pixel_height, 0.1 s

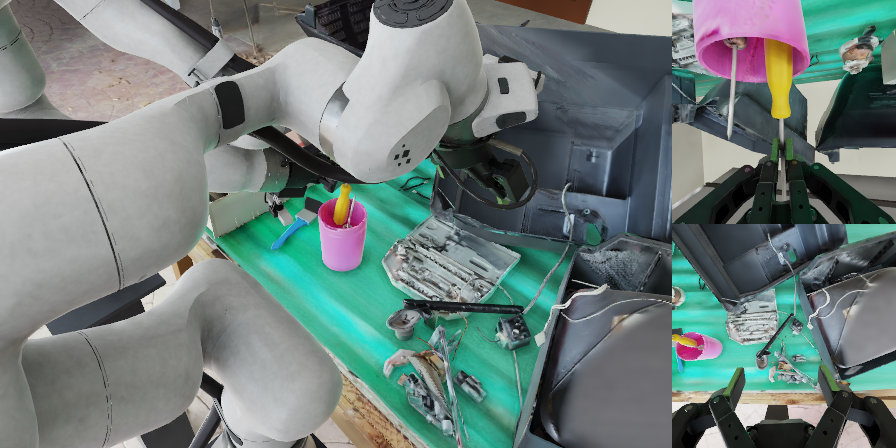R 196 441 561, 38 85 35, 69 -2 -72, 85. L 25 634 863, 80 37 47, -50 -3 87, 6. Camera 865, 0 67 74, 100 0 0

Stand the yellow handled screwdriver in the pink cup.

R477187424500500500501 L347189182497501499495
